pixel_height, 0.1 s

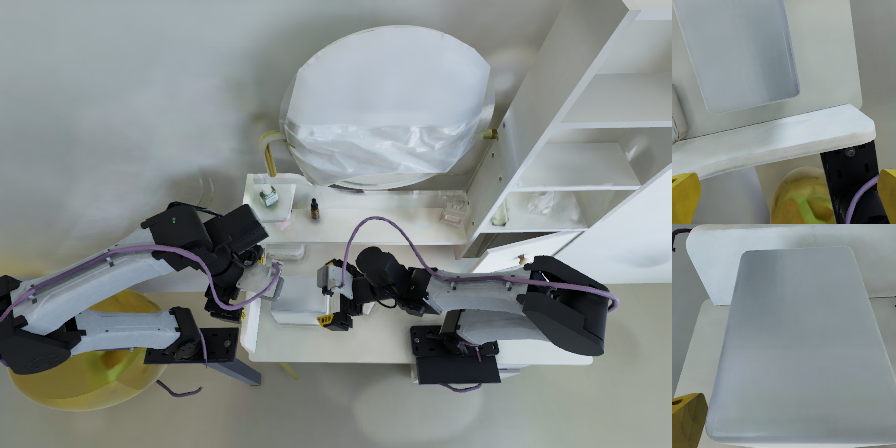R -36 781 256, -86 51 1, 2 0 100, 94. L -183 688 241, 19 98 -4, -21 0 -98, 93. Camera 878, -1 87 50, 100 1 0

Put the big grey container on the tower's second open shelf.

R321296089501502502501 L249290190500500500501
